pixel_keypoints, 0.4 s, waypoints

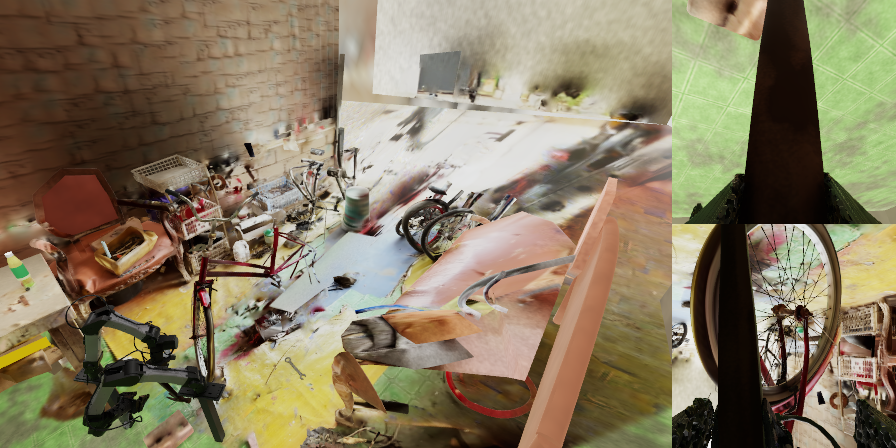R -950 835 1580, 18 1 98, -98 -10 18, 69. L -898 776 1640, 2 99 10, 97 1 -26, 36. Camera 2013, 0 -85 -53

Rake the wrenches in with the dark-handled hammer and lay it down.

R286775500314758501300752499 L318693494319729491314728485
